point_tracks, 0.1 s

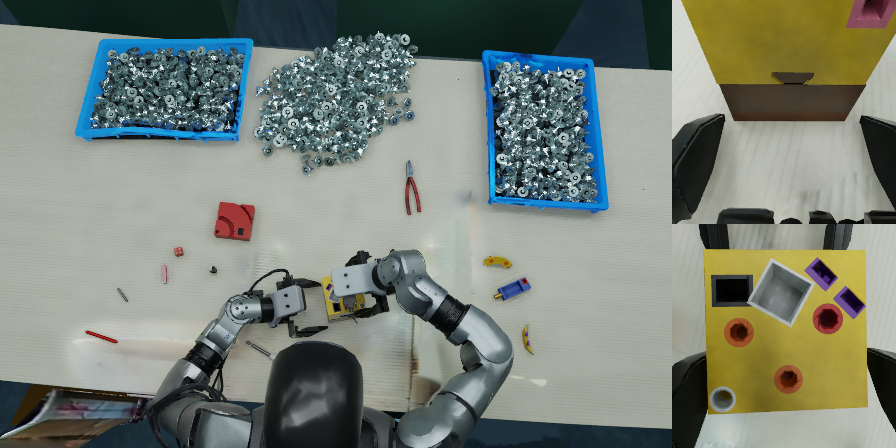R 32 126 1091, -48 32 81, -15 -95 28, 81. L -33 165 1150, 89 1 46, 15 94 -32, 81. Camera 1158, 1 -31 -95
0: (388.2, 274.8, 0.994)
1: (357.4, 317.0, 1.077)
2: (348.7, 264.8, 1.106)
10: (262.7, 310.2, 1.094)
11: (323.1, 331.9, 1.134)
12: (315.9, 282.3, 1.166)

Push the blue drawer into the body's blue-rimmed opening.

0: (405.4, 275.0, 0.969)
1: (367.7, 317.8, 1.048)
2: (359.8, 263.5, 1.077)
10: (250.7, 309.7, 1.070)
11: (313.8, 330.5, 1.108)
12: (305.6, 279.4, 1.139)
